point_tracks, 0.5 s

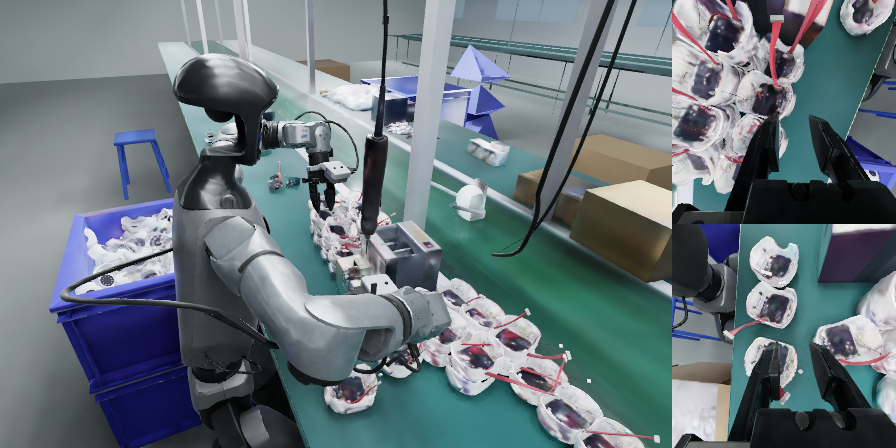R 54 199 649, -35 47 81, 90 -8 43, 31. L -29 -39 946, 10 97 21, -80 20 -57, 32. Camera 583, 0 -87 -50
0: (403.8, 324.9, 0.552)
1: (355.1, 346.8, 0.638)
2: (381.8, 340.3, 0.660)
10: (318.7, 157.9, 0.921)
11: (315.4, 209.7, 0.931)
12: (332.8, 205.8, 0.961)

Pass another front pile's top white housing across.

0: (403.6, 317.8, 0.553)
1: (356.3, 340.6, 0.641)
2: (383.7, 334.8, 0.661)
10: (318.7, 157.7, 0.924)
11: (315.8, 209.4, 0.934)
12: (333.1, 205.4, 0.964)
